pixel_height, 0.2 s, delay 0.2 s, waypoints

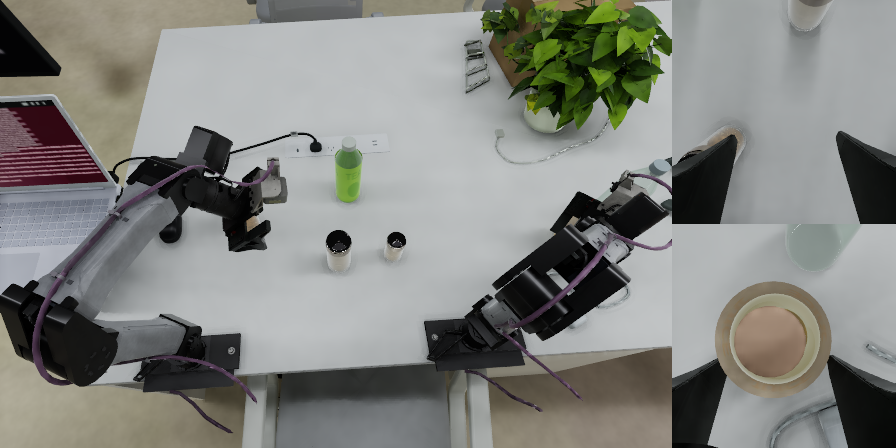R 550 778 382, 43 67 60, 81 0 -59, 87. L -164 678 354, 63 77 10, 18 -1 -98, 86. Camera 853, -1 88 47, 100 2 0

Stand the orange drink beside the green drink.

R586227081501501499501 L261226175500500499501
